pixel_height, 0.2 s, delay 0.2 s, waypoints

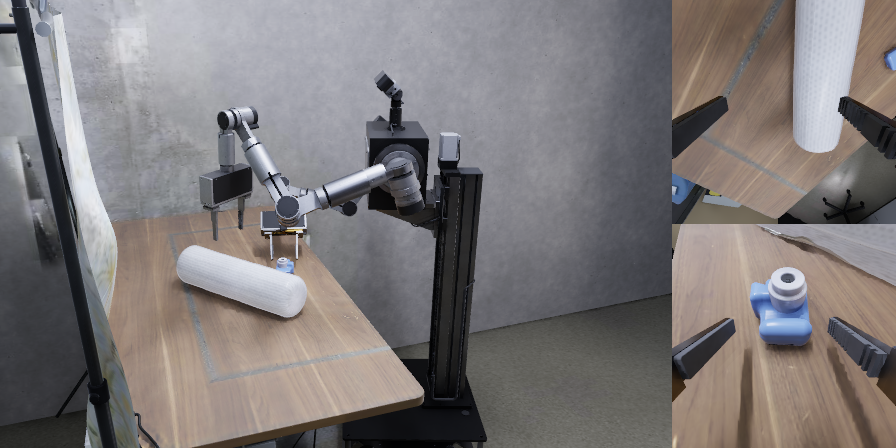R -177 801 1868, 6 63 -78, -100 1 -7, 77. L -298 578 1533, -5 100 5, 56 -1 83, 92. Base. Head 0 46. Camera 841, 0 34 94, 100 0 0

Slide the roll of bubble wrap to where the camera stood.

R284237098499501500501 L229230263500500501500 B500500501 E500498
